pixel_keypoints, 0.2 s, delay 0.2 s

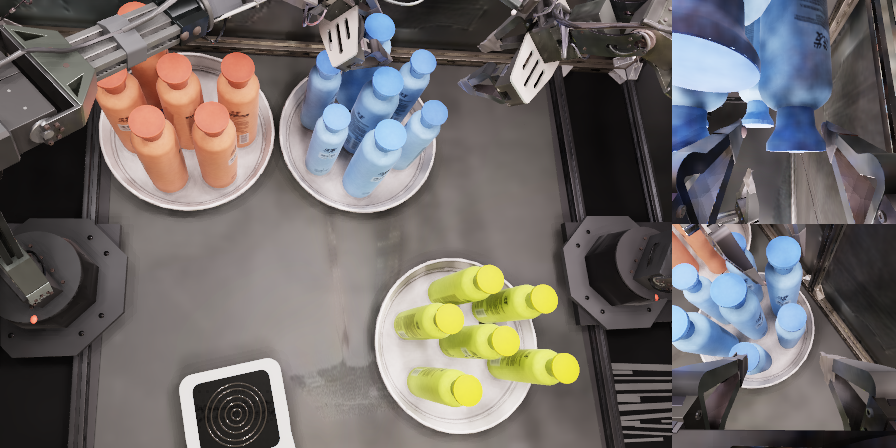R 191 -217 702, -61 -10 79, 51 -81 29, 65. L 67 -273 748, 70 6 72, -14 -97 21, 64. Camera 846, 17 -24 -96

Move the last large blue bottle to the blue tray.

R721243500624300499653229501 L485171493539173494549254494
